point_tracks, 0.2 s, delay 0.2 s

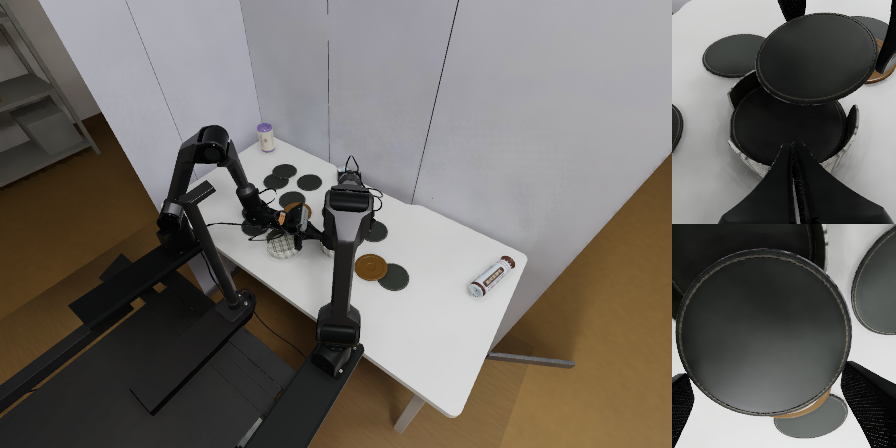R 55 51 1051, 7 77 64, 81 -42 41, 98. L -54 39 1100, 87 35 36, -2 74 -67, 0. Camera 890, 0 -67 -74
0: (351.5, 210.1, 0.975)
1: (338.1, 248.3, 1.027)
2: (367.4, 232.2, 1.075)
10: (286.8, 223.2, 1.057)
11: (319.7, 238.1, 1.093)
12: (320.0, 233.5, 1.107)

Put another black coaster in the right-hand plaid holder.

0: (345.6, 210.8, 0.971)
1: (336.3, 248.3, 1.026)
2: (360.8, 233.4, 1.068)
